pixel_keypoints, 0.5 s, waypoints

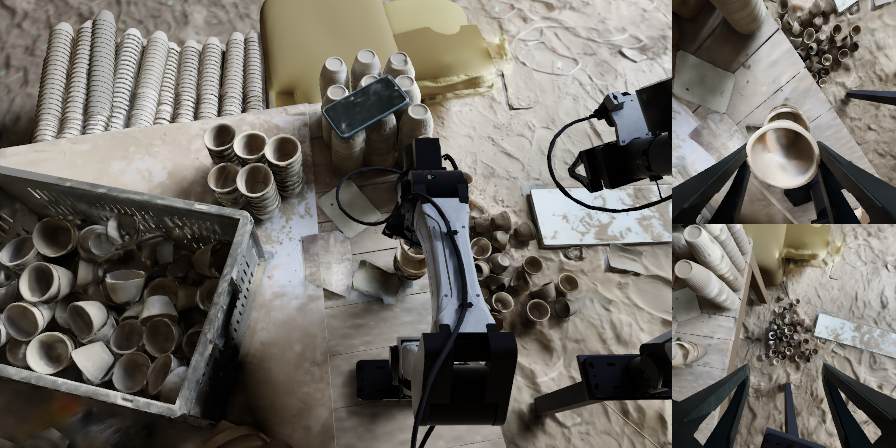R 428 -99 795, -14 -4 99, 95 -30 12, 77. L 146 29 864, 9 29 95, 88 43 -21, 65. Camera 914, -2 -45 -89

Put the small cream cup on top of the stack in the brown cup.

R815400500731424500784398500 L587497496602541496563512496
